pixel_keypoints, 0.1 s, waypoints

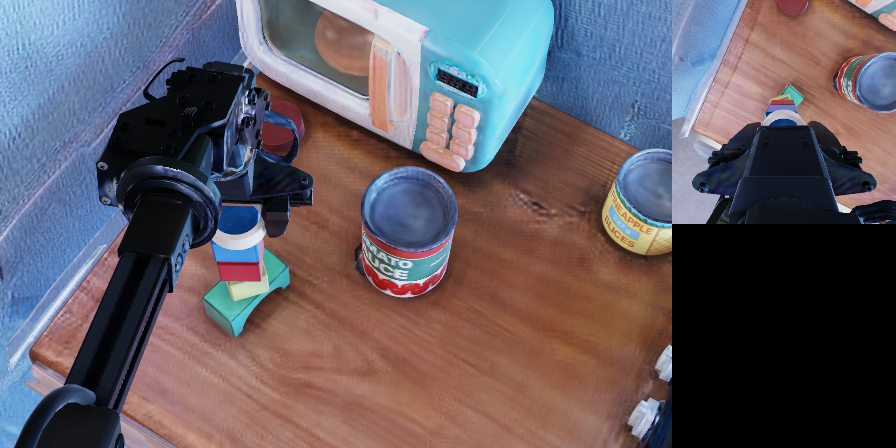R -65 -8 720, 1 34 94, 100 3 -2, 40. Camera 781, 0 -45 -89

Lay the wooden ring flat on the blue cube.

R373362508380481505411481506
